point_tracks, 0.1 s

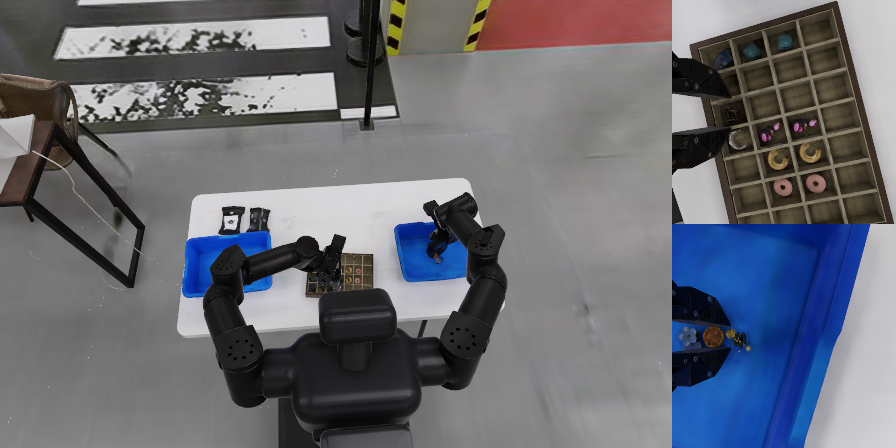R 384 114 1571, 0 49 87, 92 -33 18, 23. L -23 237 1471, 0 49 87, 96 25 -14, 31. Camera 1437, 0 -50 -87
0: (441.3, 239.2, 1.467)
1: (429.6, 255.2, 1.567)
2: (439.3, 251.4, 1.575)
10: (329.2, 276.4, 1.367)
11: (336.4, 290.9, 1.468)
12: (323.0, 287.0, 1.475)

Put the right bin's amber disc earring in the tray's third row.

0: (441.3, 239.2, 1.467)
1: (430.4, 254.9, 1.568)
2: (438.5, 251.7, 1.575)
10: (329.5, 276.6, 1.367)
11: (336.9, 291.1, 1.468)
12: (323.1, 287.1, 1.475)
